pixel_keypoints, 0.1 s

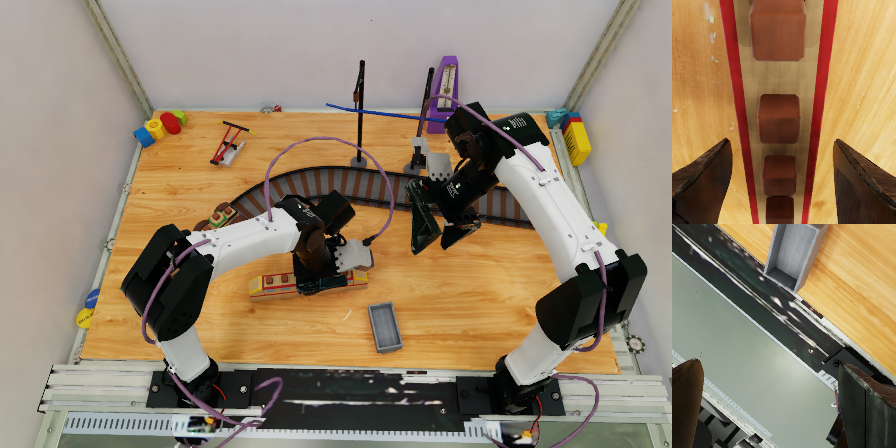R 166 34 812, -49 54 68, 79 -6 61, 73. L -55 120 982, 19 49 85, 12 85 -51, 55. Camera 953, -2 -51 -86

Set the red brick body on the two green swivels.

R640471500576532502608525498 L460547503476609501473558504
